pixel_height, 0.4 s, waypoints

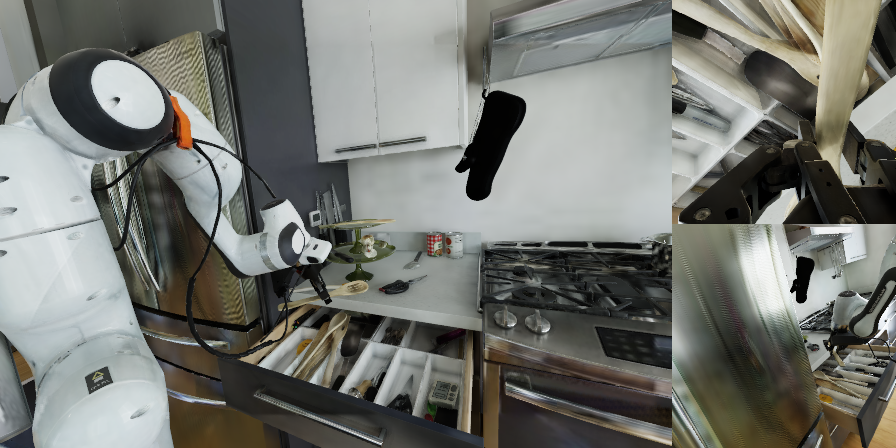R -65 362 789, 27 90 33, -30 -25 92, 22. Camera 431, -2 17 98, 100 9 0

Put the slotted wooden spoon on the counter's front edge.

R328288050520550510478
